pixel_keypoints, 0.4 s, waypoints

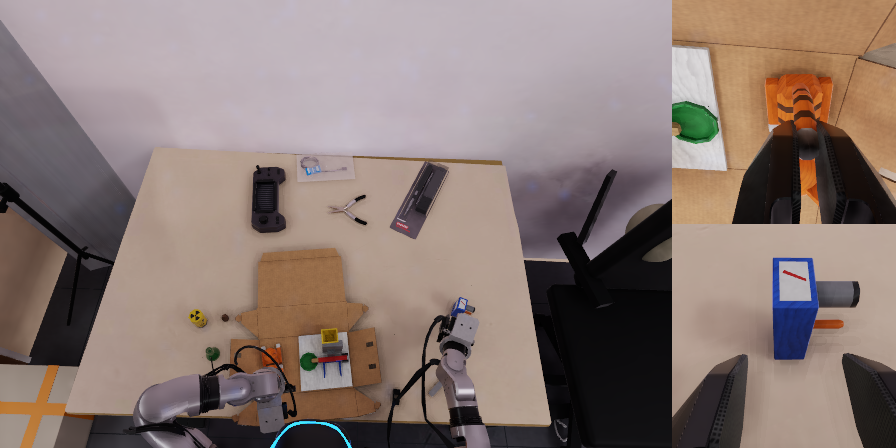R 307 247 1059, 31 -45 84, 93 33 -17, 45. L -146 372 960, -4 36 93, -99 13 -9, 10. Camera 1098, 2 -48 -87

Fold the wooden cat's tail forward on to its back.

R617695500607637501635653499 L430711523432736506441734505
